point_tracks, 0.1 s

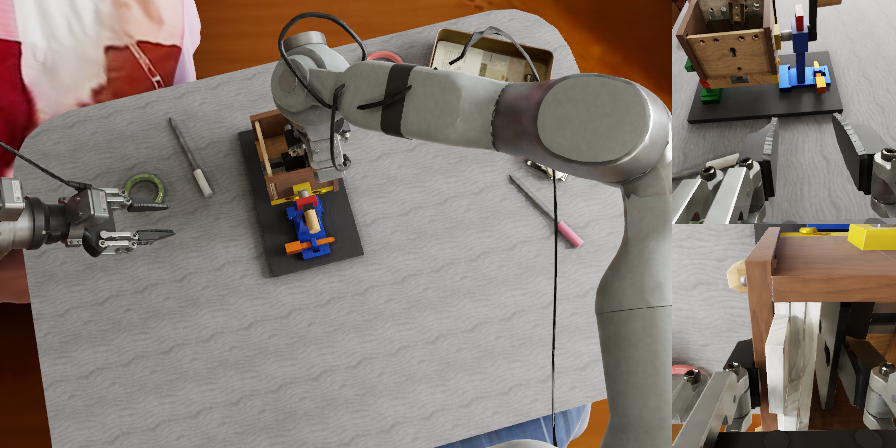R -31 -117 1219, -4 13 99, -96 25 -7, 41. L -242 -4 1116, 80 -2 60, 26 92 -31, 35. Camera 1254, 0 -33 -95
0: (317.4, 129.0, 1.100)
1: (335.0, 143.1, 1.222)
2: (296.6, 152.9, 1.217)
10: (80.7, 222.2, 1.043)
11: (168.6, 238.8, 1.107)
12: (161.3, 203.2, 1.124)

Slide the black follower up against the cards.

0: (320.3, 128.4, 1.101)
1: (324.1, 145.9, 1.220)
2: (311.6, 149.0, 1.219)
10: (80.7, 222.3, 1.043)
11: (168.5, 238.6, 1.107)
12: (161.3, 203.4, 1.124)
